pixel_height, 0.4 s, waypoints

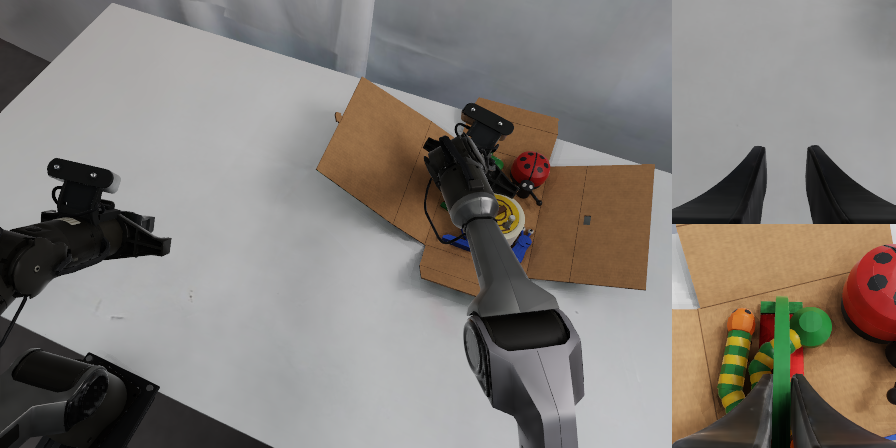R 243 686 501, 39 76 52, 79 1 -61, 8. L -273 579 331, 16 77 62, 97 0 -25, 22. Camera 732, 0 87 49, 100 0 0

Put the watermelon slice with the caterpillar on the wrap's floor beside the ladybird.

R480166052500501498512 L137223153500500500499
